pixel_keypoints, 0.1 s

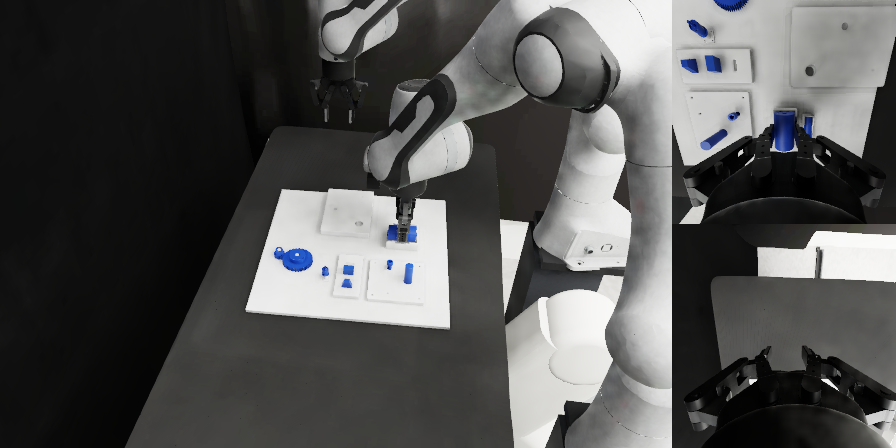R 6 -261 1479, 0 77 64, 99 7 -9, 48. L 139 10 1282, -1 77 64, 11 -64 76, 31. Camera 880, 0 -77 -64

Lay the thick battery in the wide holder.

R503269500489337500514339500 L570440504566504495565514513
